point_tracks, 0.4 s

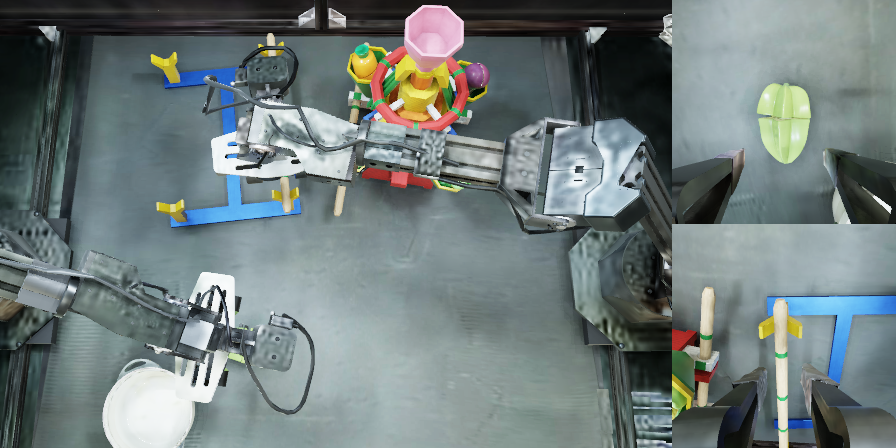R -77 -73 841, -3 9 100, -99 10 -3, 25. L -152 158 826, 10 27 96, -15 96 -25, 60. Camera 908, 0 -26 -97
0: (273.4, 153.4, 0.721)
1: (296.4, 169.4, 0.841)
2: (263.8, 172.5, 0.840)
10: (195.4, 331.9, 0.711)
11: (217.8, 370.5, 0.816)
12: (229.5, 311.4, 0.836)

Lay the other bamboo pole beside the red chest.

0: (274.3, 150.6, 0.724)
1: (296.9, 166.9, 0.844)
2: (264.8, 169.7, 0.843)
10: (195.4, 331.8, 0.711)
11: (217.7, 371.0, 0.816)
12: (229.6, 310.9, 0.836)
